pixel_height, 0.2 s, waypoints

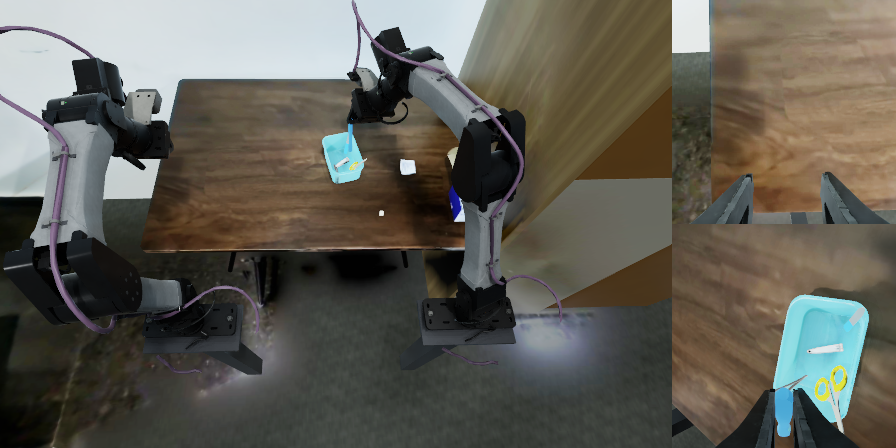R 47 676 640, -52 83 20, 81 41 42, 9. L -360 607 496, 1 87 50, 100 -2 1, 34. Camera 867, 1 89 46, 100 -1 0

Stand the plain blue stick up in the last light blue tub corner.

R338102216543469500496 L160147260
